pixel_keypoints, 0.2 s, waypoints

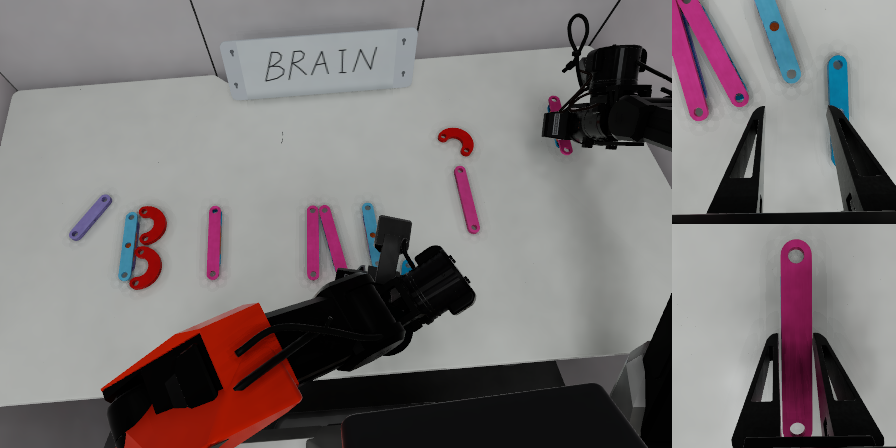R 408 -175 804, 2 -22 98, 100 2 -1, 21. L 63 77 653, 10 -22 97, 98 20 -6, 41. Camera 712, 0 -40 -91

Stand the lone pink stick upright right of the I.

R755354440708351448725352448 L478601493514561492471548495
